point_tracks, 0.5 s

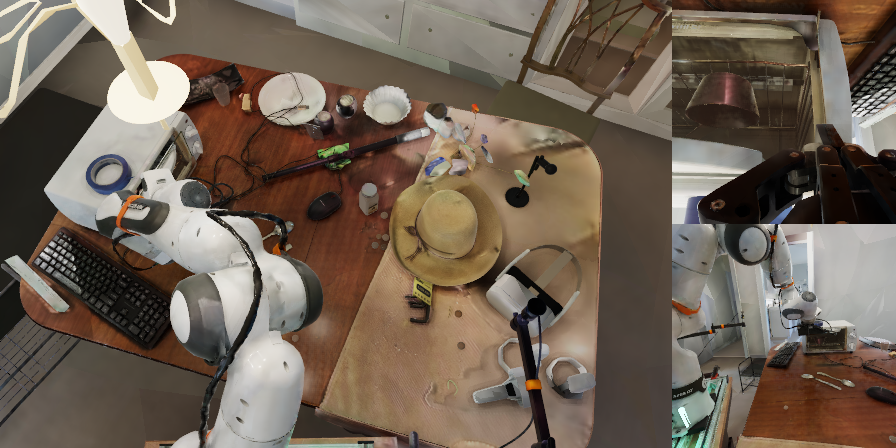R -505 -17 1220, -65 11 75, -34 84 -41, 1. Camera 1251, -1 -45 -89
0: (154.6, 211.4, 1.130)
1: (139.6, 213.8, 1.225)
2: (135.3, 220.9, 1.216)

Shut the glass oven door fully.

0: (150.9, 205.6, 1.134)
1: (136.2, 208.0, 1.229)
2: (131.8, 214.8, 1.220)
